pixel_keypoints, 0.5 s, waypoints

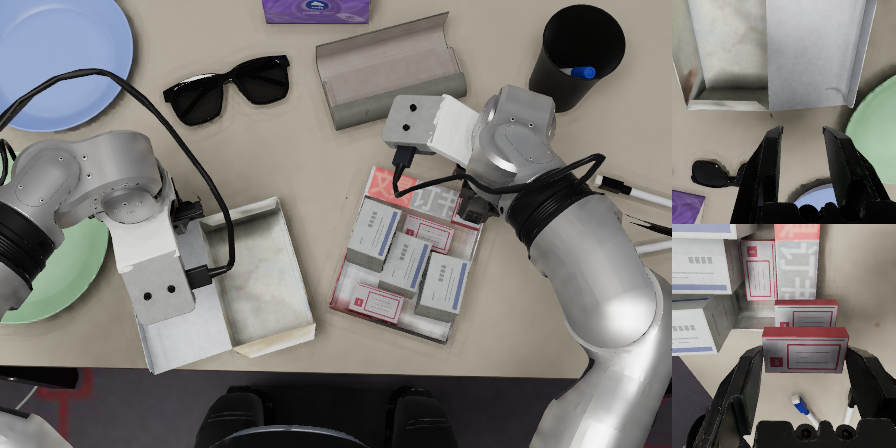R 140 -34 842, 0 25 97, 32 -92 24, 52. L -163 6 800, 0 25 97, -95 29 -7, 27. Camera 905, 0 -24 -97

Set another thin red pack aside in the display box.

R660397531632494530647415525 L297456500304519500348499500
